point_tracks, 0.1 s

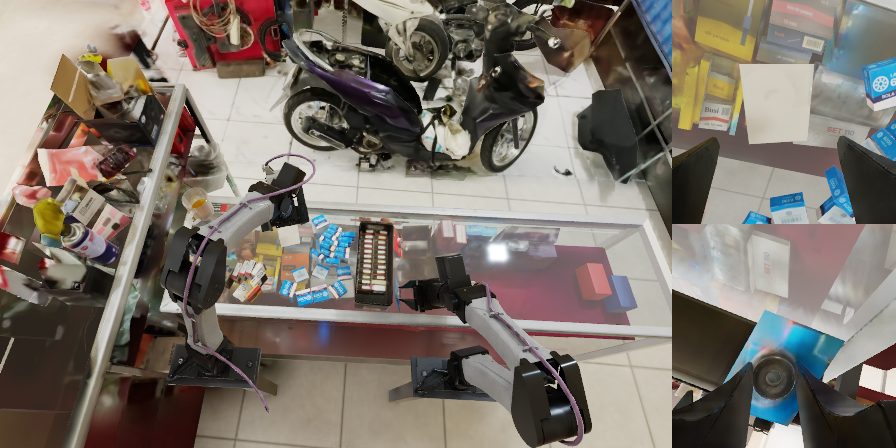R 191 192 984, -33 13 93, 4 99 -12, 29. L -147 -2 1043, -8 6 100, 97 -20 9, 83. Camera 1003, 1 -47 -88
0: (430.1, 295.9, 0.872)
1: (404.4, 284.4, 0.987)
2: (405.5, 302.3, 0.981)
10: (283.2, 220.4, 0.923)
11: (303.2, 219.6, 1.047)
12: (268.5, 226.8, 1.038)

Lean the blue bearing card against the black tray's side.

0: (430.1, 295.8, 0.871)
1: (404.6, 289.7, 0.985)
2: (405.1, 297.0, 0.982)
10: (283.4, 219.9, 0.927)
11: (302.3, 219.4, 1.052)
12: (268.0, 226.0, 1.040)
